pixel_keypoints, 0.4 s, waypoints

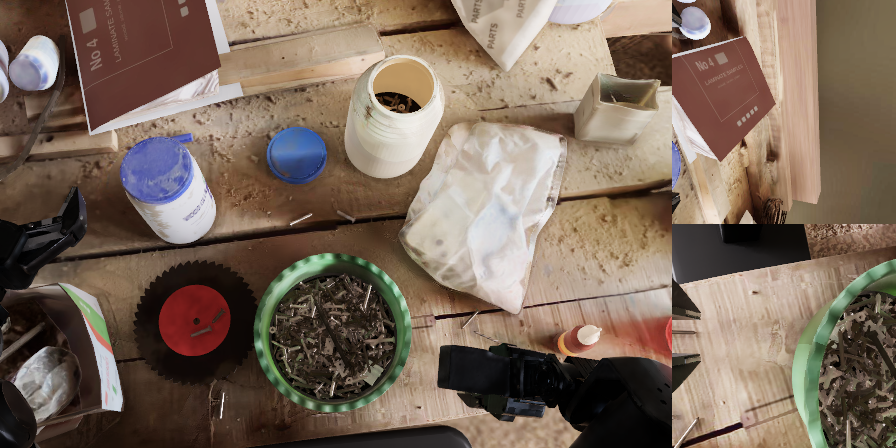R 183 212 836, -34 22 91, 14 -95 28, 27. L -320 -53 659, 20 -82 53, 98 18 -8, 107. Camera 898, 0 -29 -96

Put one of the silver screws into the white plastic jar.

R685740529630761526633715525
